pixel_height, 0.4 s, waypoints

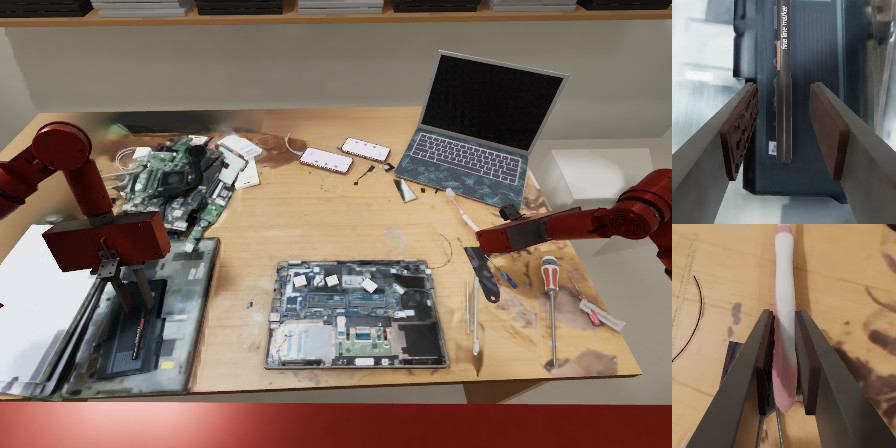R 329 571 426, -18 82 54, 95 1 31, 11. L -372 560 262, 7 91 -42, -98 -1 -18, 30. Base. Head 0 52. Camera 605, 0 78 63, 100 0 0

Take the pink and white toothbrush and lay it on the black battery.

R459226096501499500489 L172276102500500499506 B500500500
